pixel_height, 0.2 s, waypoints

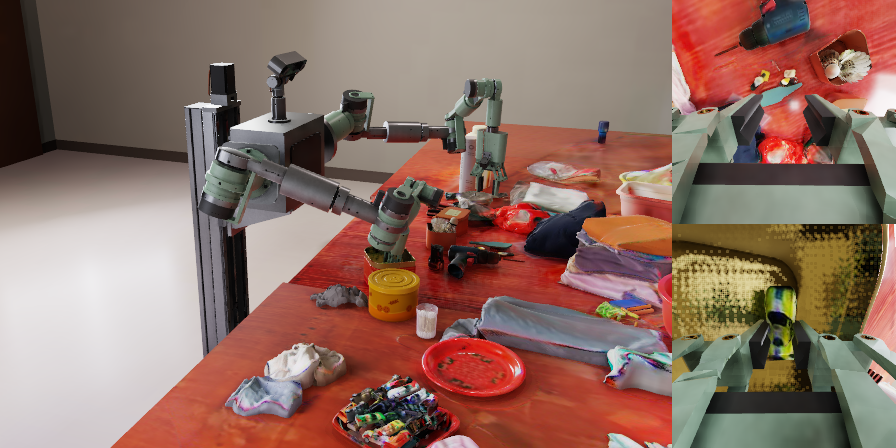R 161 828 1909, -10 88 46, -19 -47 86, 22. L 496 659 2135, -1 100 0, -79 0 61, 43. Base. Camera 874, 0 34 94, 100 0 0

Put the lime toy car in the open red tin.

R389266040501501501510 L487190214501498499501 B500500500
